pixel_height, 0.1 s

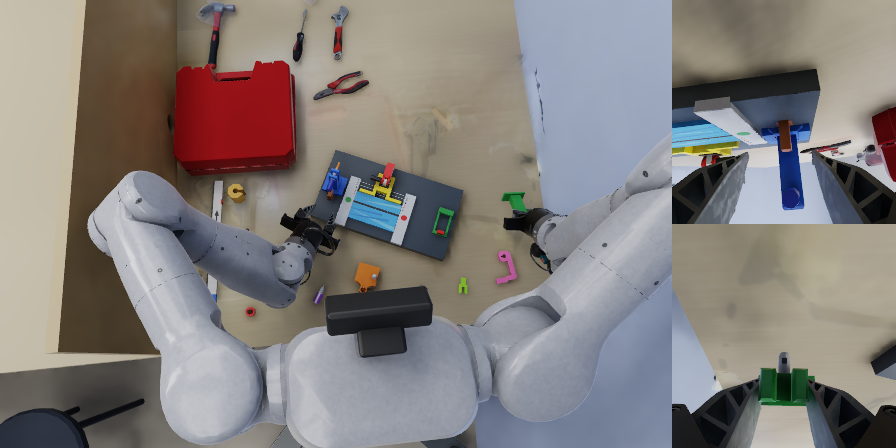R 445 980 339, -3 81 58, -100 0 -5, 24. L -28 988 346, 32 55 77, -90 -8 43, 44. Camera 1057, 0 95 30, 100 0 0

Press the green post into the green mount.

R515210079489490494476 L322213076494511509502
